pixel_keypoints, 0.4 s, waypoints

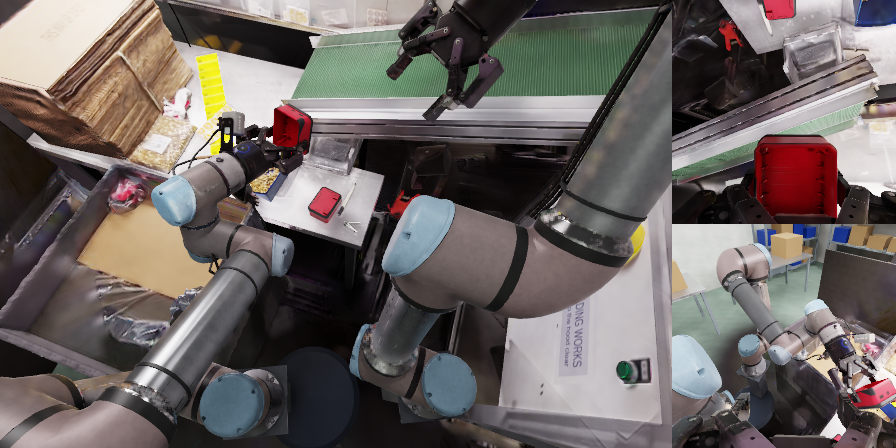R 101 -179 479, -61 61 50, -47 -79 40, 88. L -101 -197 755, 57 -54 62, -80 -54 27, 75. Camera 998, -2 -44 -90

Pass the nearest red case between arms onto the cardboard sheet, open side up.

R640198500592350501551278500 L380430658396412670414422698
